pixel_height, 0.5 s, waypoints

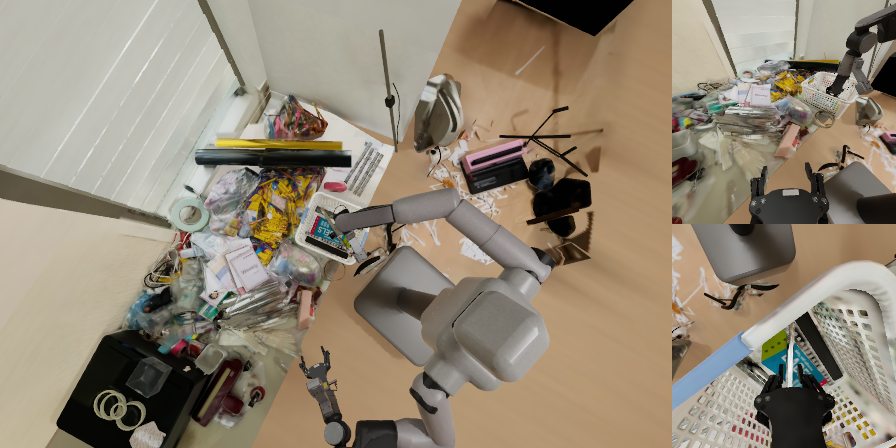R 8 1372 156, -11 99 -2, -85 -10 -52, 25. L -82 1253 -289, -33 59 74, 91 1 41, 70. Camera 1406, 0 99 14, 100 0 0

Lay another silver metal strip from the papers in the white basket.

R339227144500505501499
